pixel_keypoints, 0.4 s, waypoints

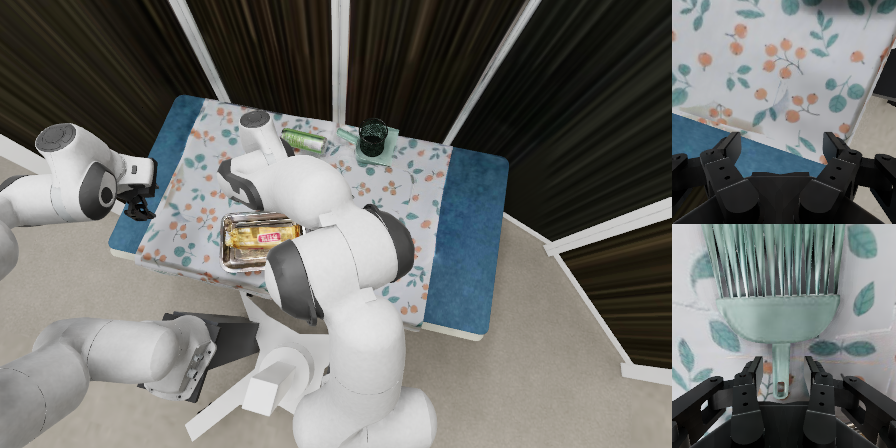R -203 -89 1048, -6 46 89, 95 31 -10, 40. L -502 -63 913, 0 29 96, 7 96 -29, 76. Camera 1025, 0 -29 -96

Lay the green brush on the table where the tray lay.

R431422382427451399447461399 L292440500316489501320444499
